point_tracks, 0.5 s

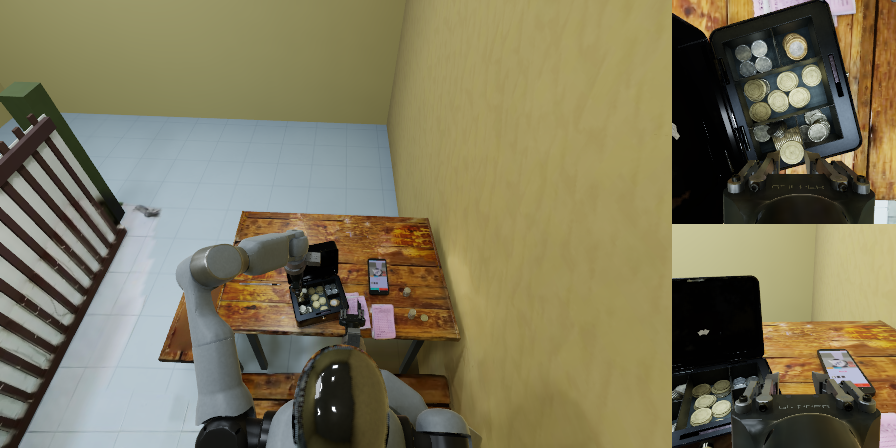R 61 290 1256, 3 -52 86, 100 5 -1, 39. L -145 266 1292, -2 66 75, -1 75 -66, 29. Camera 1252, 3 -66 -75
0: (352.4, 325.2, 1.153)
1: (344.2, 300.2, 1.256)
2: (359.9, 300.9, 1.255)
10: (296.7, 275.5, 1.202)
11: (298.4, 298.0, 1.276)
12: (299.4, 286.8, 1.308)

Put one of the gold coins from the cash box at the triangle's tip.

0: (352.4, 325.3, 1.153)
1: (344.2, 300.2, 1.256)
2: (359.9, 300.9, 1.255)
10: (277.6, 278.2, 1.199)
11: (280.6, 297.2, 1.282)
12: (281.1, 292.6, 1.296)
